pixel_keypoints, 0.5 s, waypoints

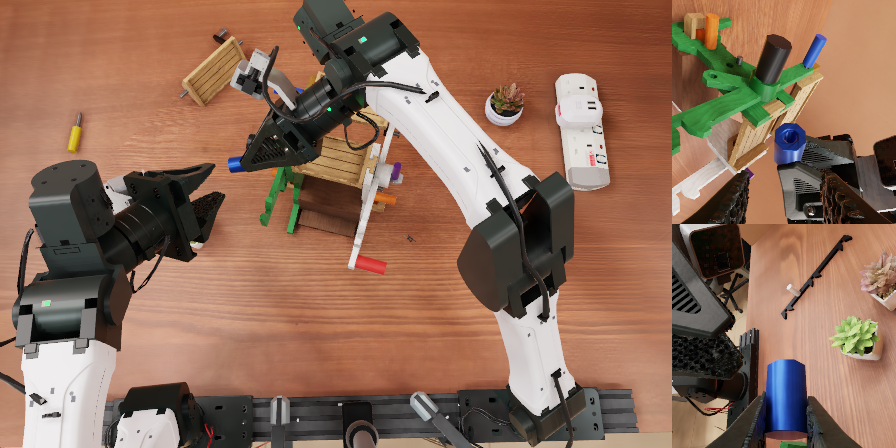R -105 -81 708, -79 51 35, 4 -53 85, 19. L -151 -48 681, 53 -50 69, -16 -85 -50, 32. Camera 880, -1 -30 -95

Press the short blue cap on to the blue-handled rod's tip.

R491322500416410511419400489 L298518491369409489380471494
